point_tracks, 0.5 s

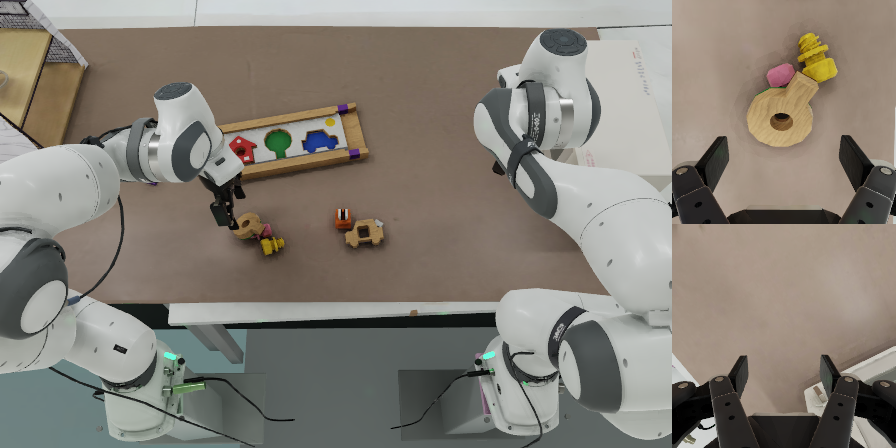R 350 -135 1154, 1 42 91, 50 -79 36, 66. L -219 -24 1250, 20 62 76, -6 78 -62, 87. Camera 1200, 0 -42 -91
0: (522.3, 125.2, 1.045)
1: (497.0, 174.5, 1.139)
2: (513.4, 143.4, 1.169)
10: (219.1, 176.6, 1.159)
11: (234.1, 232.3, 1.217)
12: (242.3, 195.4, 1.283)

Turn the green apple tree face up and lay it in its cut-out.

0: (521.7, 124.7, 1.046)
1: (496.0, 174.1, 1.139)
2: (512.4, 143.2, 1.170)
10: (226.1, 184.9, 1.186)
11: (239.9, 239.3, 1.243)
12: (248.0, 203.0, 1.310)
